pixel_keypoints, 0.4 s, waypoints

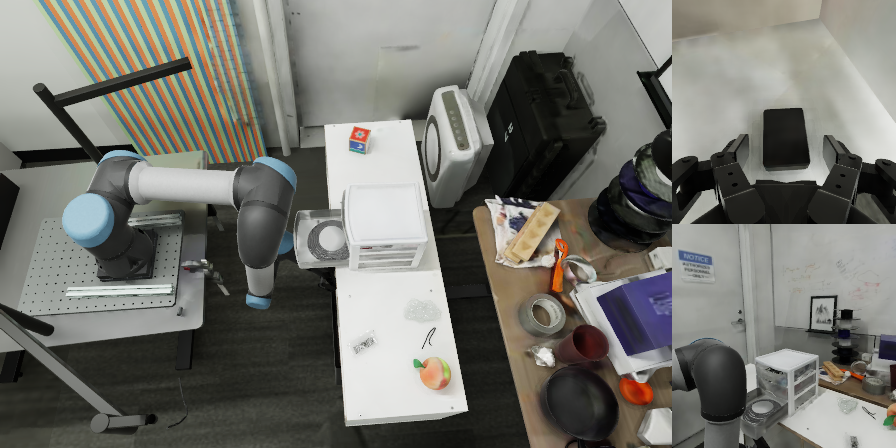R 28 183 1469, 70 46 54, -22 87 -45, 66. Camera 1134, -1 -46 -89

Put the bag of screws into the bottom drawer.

R469527511498549502480579505
